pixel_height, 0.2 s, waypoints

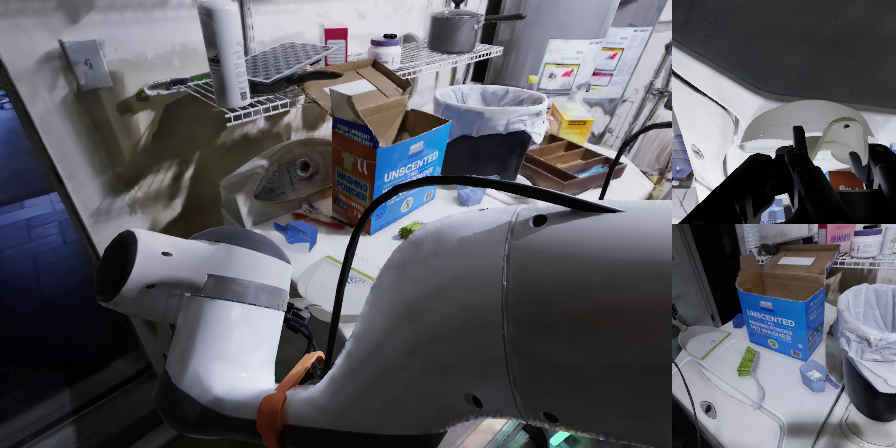R -67 485 416, 39 77 51, -79 0 61, 34. Camera 570, 1 58 81, 100 -1 0

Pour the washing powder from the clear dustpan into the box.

R290301116501500499466
